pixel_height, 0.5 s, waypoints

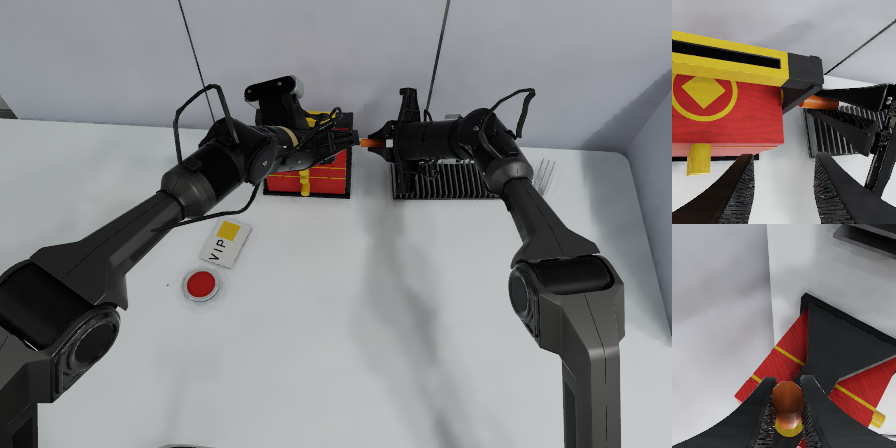R 68 729 575, -61 64 46, -3 57 -82, 14. L -21 646 504, 38 71 59, 91 -40 -10, 32. Camera 827, 0 87 50, 100 0 0

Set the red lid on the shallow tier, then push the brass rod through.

R368142098501500501486 L322146182500500500501
